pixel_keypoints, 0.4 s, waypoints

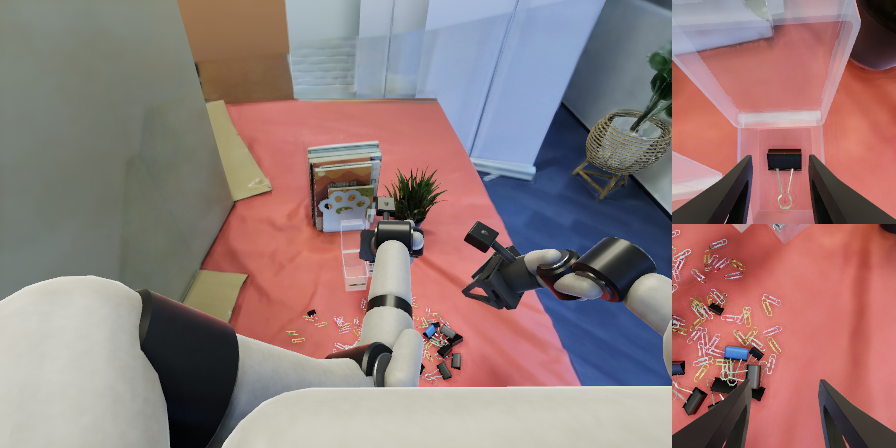R 266 119 643, -42 33 84, 64 -54 54, 42. L 101 61 810, -3 15 99, 100 7 2, 36. Base. Camera 684, 0 -70 -71

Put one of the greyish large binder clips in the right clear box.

R691571502628609499643575504 L551519473552527477532526477 B500500500
